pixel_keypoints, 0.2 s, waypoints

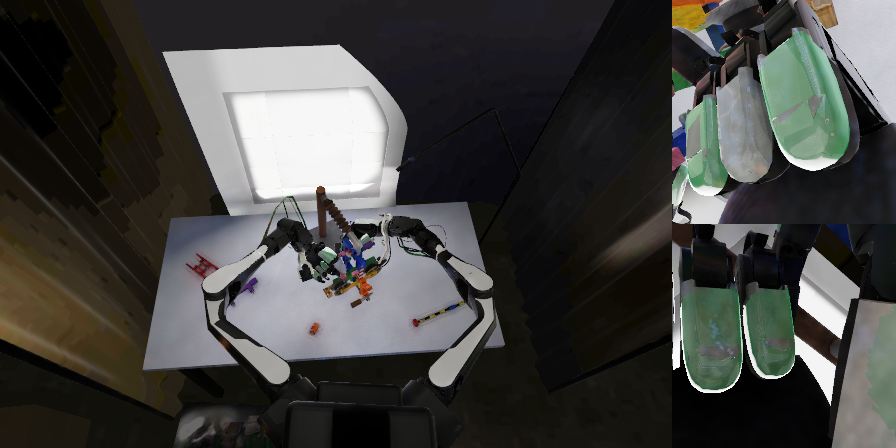R 35 90 1297, -90 26 -36, 44 39 -81, 18, tips 45 98 72, 49 54 77, 24 79 11, 36 79 -5, 51 78 -21. L 19 158 1252, 96 27 3, -17 52 84, 16, tips 21 -97 66, 22 -53 68, 16 -78 7, 32 -76 -5, 50 -74 -17. Camera 1306, 0 -56 -83

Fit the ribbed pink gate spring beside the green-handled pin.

R541525500509538495512542506t500501500i500500500 L470557499506574494507570504t500500500i500500500
